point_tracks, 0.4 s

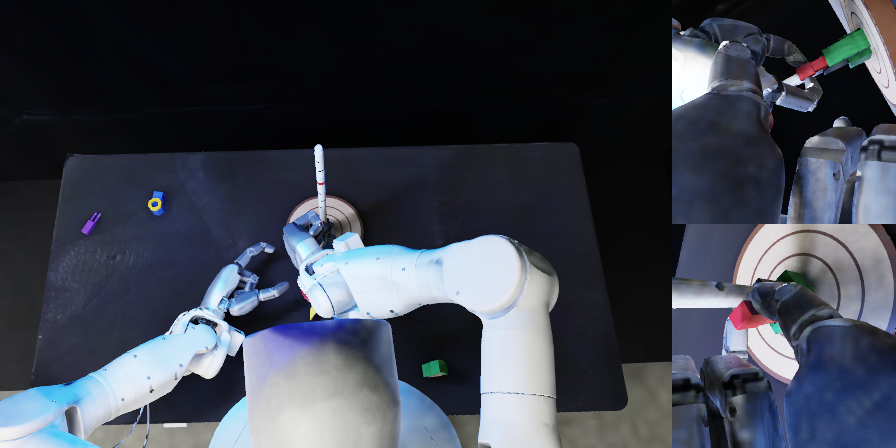R -31 0 1221, 33 -55 77, 92 39 -12, 14, tips -43 -83 198, -42 -104 198, -26 -75 100, -5 -78 94, 13 -85 83. L -119 97 1202, 92 -19 35, -37 -74 57, 77, tips -54 54 199, -55 144 199, -25 76 99, -4 79 94, 15 84 84. Camera 1231, -1 -36 -93
0: (298.6, 259.1, 1.129)
1: (313.3, 220.9, 1.223)
2: (328.3, 227.3, 1.219)
3: (-0.043, -0.083, 0.198)
4: (-0.042, -0.104, 0.198)
5: (-0.026, -0.075, 0.100)
6: (-0.005, -0.078, 0.094)
7: (0.013, -0.085, 0.083)
10: (217.7, 286.1, 1.160)
11: (269.1, 253.7, 1.229)
12: (284.4, 291.7, 1.174)
13: (-0.054, 0.054, 0.199)
14: (-0.055, 0.144, 0.199)
15: (-0.025, 0.076, 0.099)
16: (-0.004, 0.079, 0.094)
17: (0.015, 0.084, 0.084)

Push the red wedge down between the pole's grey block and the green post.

0: (298.8, 259.9, 1.134)
1: (316.4, 223.0, 1.227)
2: (325.3, 226.8, 1.225)
10: (217.6, 286.0, 1.160)
11: (268.8, 253.3, 1.230)
12: (284.5, 292.2, 1.174)
14: (-0.055, 0.143, 0.199)
